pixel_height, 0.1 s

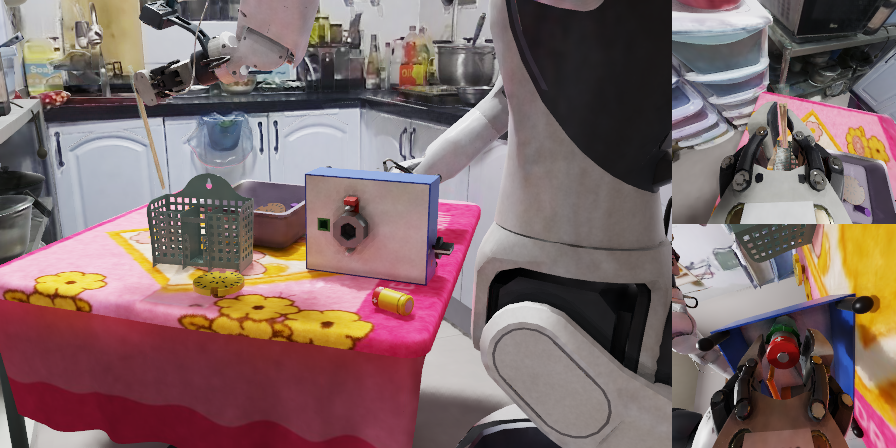R 4 305 1124, -69 9 -72, 23 97 -10, 49. L -332 67 1077, -94 30 19, 14 -17 97, 9. Camera 395, 0 28 96, 100 0 0

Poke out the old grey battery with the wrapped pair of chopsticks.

R338215090500500500458 L145096315500500500491
